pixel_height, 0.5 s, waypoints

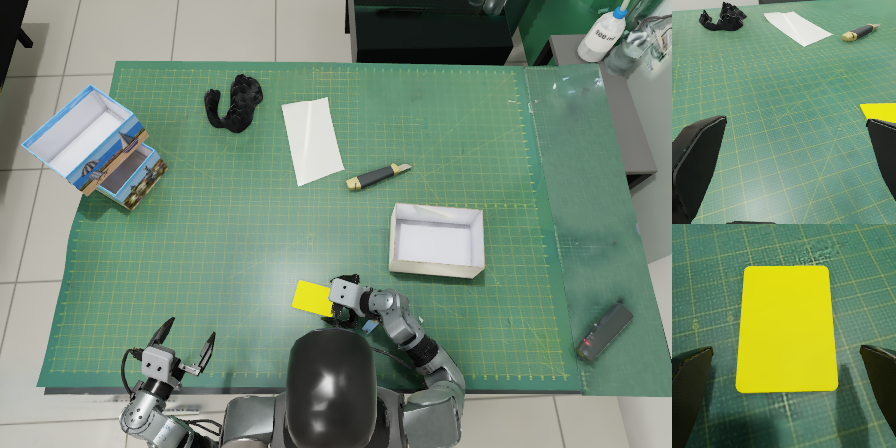R -3 995 207, -74 64 19, 25 1 97, 82. L -271 865 120, 33 25 91, 94 0 -34, 82. Camera 1027, 1 93 37, 100 -1 0

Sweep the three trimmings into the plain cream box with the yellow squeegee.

R330302001499500500497 L192330162
